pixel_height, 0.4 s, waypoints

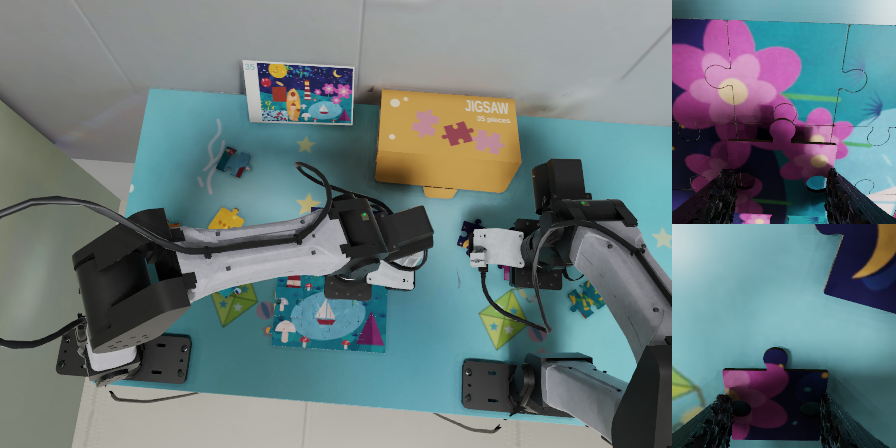R 294 841 163, 1 100 -1, 9 1 100, 44. L 17 827 148, -2 100 1, -5 1 -100, 44. Camera 854, 0 96 27, 100 0 0

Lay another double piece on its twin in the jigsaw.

R521266020500500500493 L347276019501499499490
